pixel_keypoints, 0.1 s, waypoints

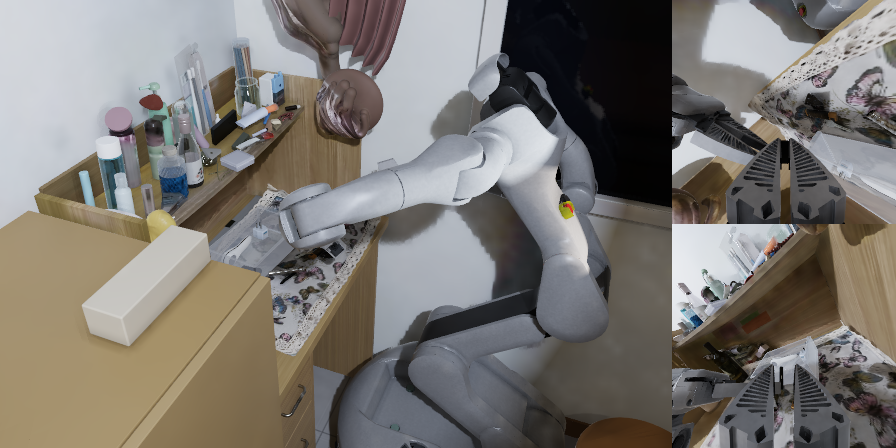R -7 -56 1739, -97 19 16, 15 -6 99, 35. L -30 -5 1722, 11 -7 99, -72 68 13, 14. Camera 1090, 0 -83 -56

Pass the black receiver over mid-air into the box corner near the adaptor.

R537459499495472501498472496 L485502501487501501494492501
